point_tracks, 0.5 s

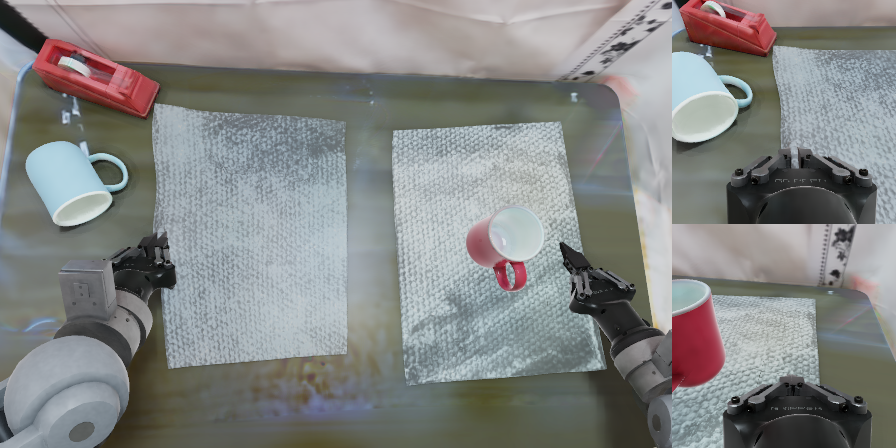R 363 36 733, -19 -69 70, 98 -15 11, 0. L -256 16 673, -6 -46 89, 100 3 8, 9. Camera 699, 9 -22 -97
0: (609.2, 307.9, 0.649)
1: (557.8, 247.7, 0.732)
2: (569.4, 245.7, 0.734)
10: (133.9, 282.0, 0.566)
11: (171.3, 235.5, 0.674)
12: (150.7, 235.0, 0.671)

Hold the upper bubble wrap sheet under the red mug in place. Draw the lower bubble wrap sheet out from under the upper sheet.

0: (606.7, 312.3, 0.654)
1: (555.2, 253.5, 0.740)
2: (566.6, 251.5, 0.742)
10: (128.4, 284.1, 0.564)
11: (168.6, 237.9, 0.672)
12: (154.8, 236.4, 0.671)
